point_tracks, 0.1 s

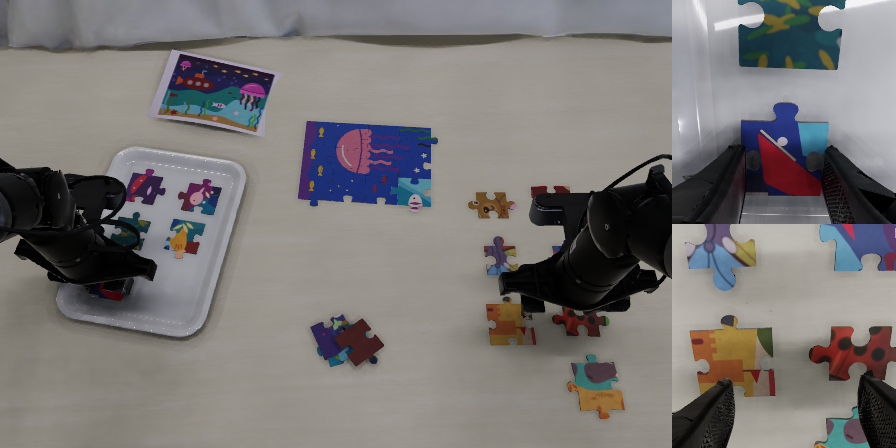R 261 94 738, 1 45 89, 100 -1 -1, 63. L -291 71 797, 2 44 90, 98 15 -10, 43. Camera 754, 0 -47 -88
0: (593.3, 263.2, 0.631)
1: (522.0, 304.3, 0.738)
2: (593.0, 303.6, 0.737)
10: (69.1, 241.1, 0.689)
11: (131.0, 284.1, 0.794)
12: (84.3, 276.1, 0.800)

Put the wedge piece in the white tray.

0: (584.9, 263.8, 0.630)
1: (514.2, 305.5, 0.737)
2: (584.5, 303.2, 0.738)
10: (69.1, 241.1, 0.689)
11: (136.1, 285.0, 0.793)
12: (79.3, 275.2, 0.801)
